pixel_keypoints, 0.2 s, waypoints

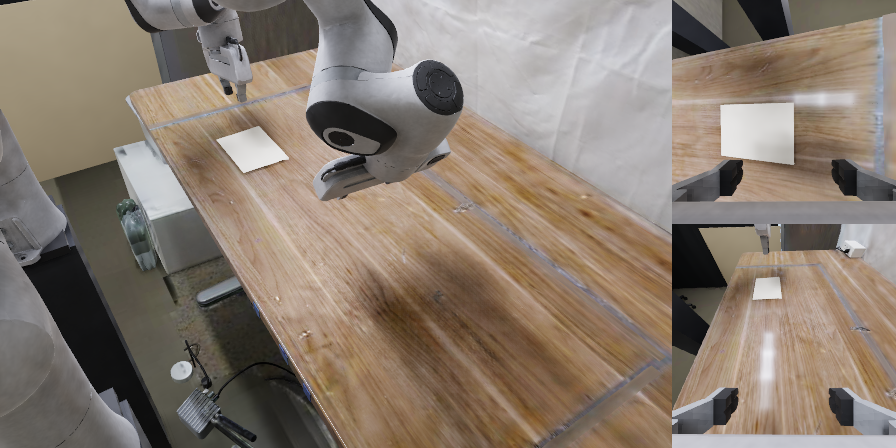R 49 -64 827, -24 32 92, 89 -30 34, 77. L -232 -299 1157, 13 86 49, -50 -37 78, 77. Camera 648, 0 -75 -67

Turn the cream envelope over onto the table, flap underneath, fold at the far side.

R554393500502455499556429501 L383199487387278490404289485
